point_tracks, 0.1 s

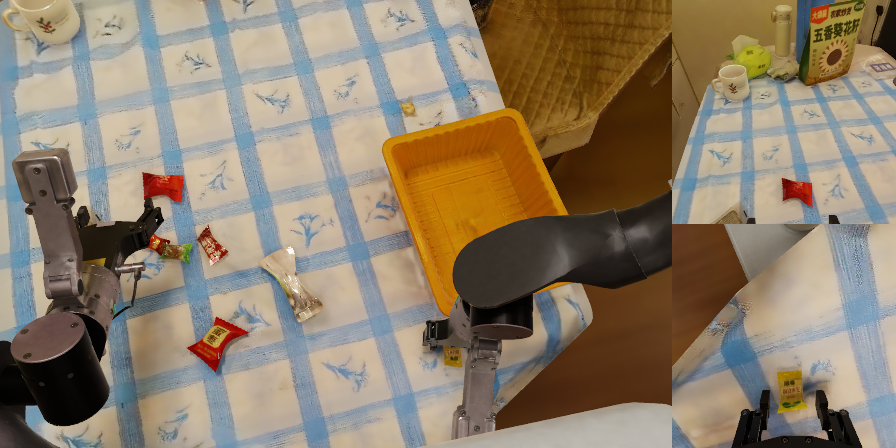R 157 159 836, 0 38 93, -100 -9 3, 44. L -262 -12 747, -11 -55 83, 99 -13 5, 71. Camera 861, 0 -38 -92
0: (472.4, 322.8, 0.725)
1: (477.8, 346.1, 0.835)
2: (429.9, 341.4, 0.837)
10: (94.9, 275.7, 0.647)
11: (154.2, 208.9, 0.749)
12: (77.4, 218.5, 0.745)

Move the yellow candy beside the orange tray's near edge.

0: (471.0, 324.9, 0.736)
1: (474.2, 348.0, 0.846)
2: (431.9, 344.2, 0.847)
